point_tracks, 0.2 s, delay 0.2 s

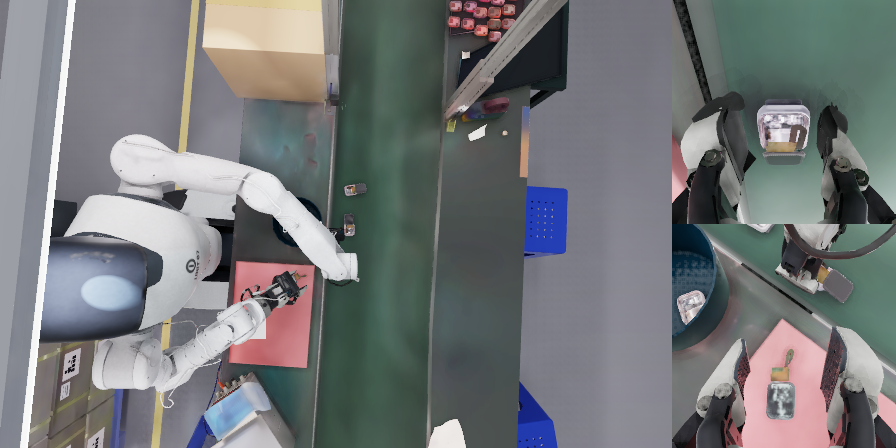R -122 185 1143, 67 -42 61, 56 83 -4, 55. L 12 139 1264, 0 5 100, 100 -2 0, 49. Camera 1281, 0 -5 -100
0: (270.8, 299.9, 1.070)
1: (292.9, 270.3, 1.144)
2: (305.5, 289.2, 1.142)
10: (339.5, 264.2, 1.145)
11: (348.6, 261.8, 1.264)
12: (329.8, 262.3, 1.264)

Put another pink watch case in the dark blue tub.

0: (270.8, 300.0, 1.070)
1: (292.9, 270.2, 1.145)
2: (305.7, 289.4, 1.141)
10: (339.5, 263.6, 1.149)
11: (342.8, 261.4, 1.269)
12: (335.5, 261.5, 1.269)
